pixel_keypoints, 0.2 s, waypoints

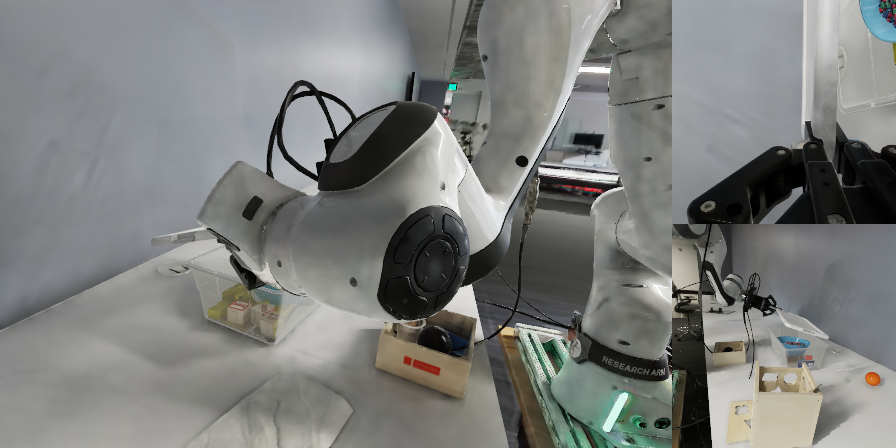R -152 12 471, -61 -3 79, 16 98 15, 12. Camera 366, 9 -95 -29

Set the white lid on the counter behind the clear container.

R433517501392501501395524497
